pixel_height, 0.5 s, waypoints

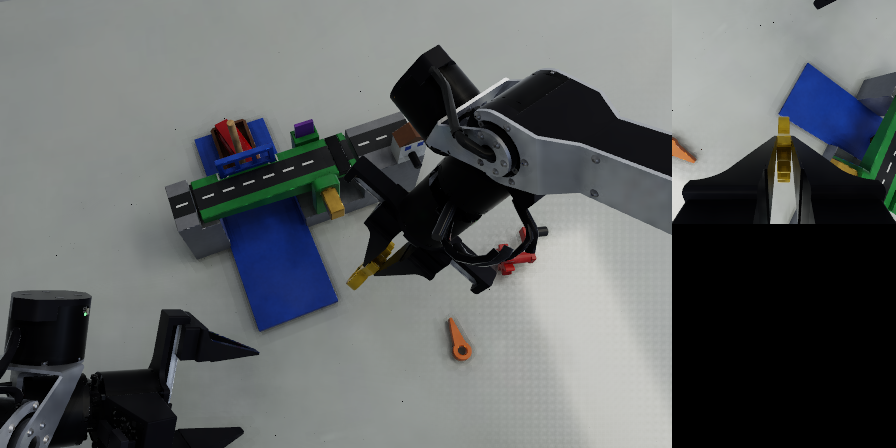R 42 510 192, -45 88 -14, -75 -29 59, 12. L -97 546 68, 78 60 16, 20 -49 85, 82. Camera 636, 0 91 42, 100 0 0

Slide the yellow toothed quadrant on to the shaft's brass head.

R355218127468549469488 L239392090500500500501
